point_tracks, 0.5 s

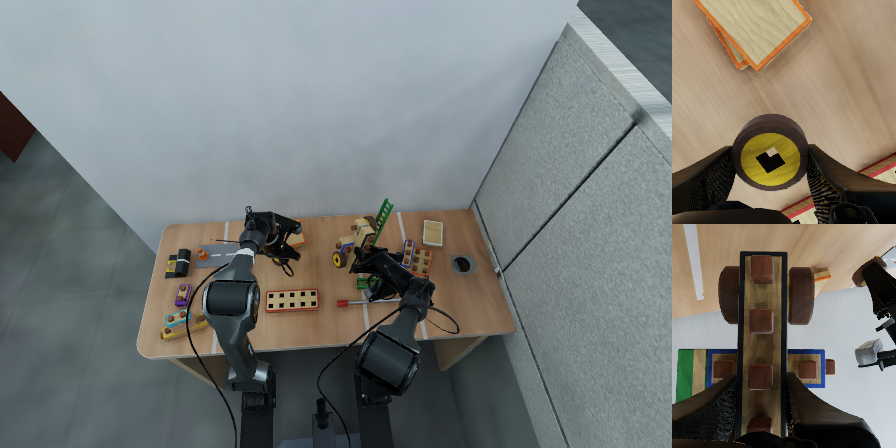R 75 75 981, -54 -38 75, -84 14 -53, 31. L -174 101 1074, 6 47 88, 91 33 -24, 51. Camera 1026, 0 -56 -83
0: (391.0, 271.7, 0.891)
1: (370.0, 249.1, 0.995)
2: (355.4, 252.5, 0.968)
10: (270.1, 240.0, 0.969)
11: (289.3, 261.0, 1.066)
12: (268.9, 252.9, 1.083)

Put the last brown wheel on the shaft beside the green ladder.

0: (390.9, 271.7, 0.892)
1: (365.5, 250.2, 0.987)
2: (359.8, 251.5, 0.976)
10: (275.0, 224.9, 0.858)
11: (301.8, 224.8, 0.965)
12: (293.5, 231.0, 0.973)
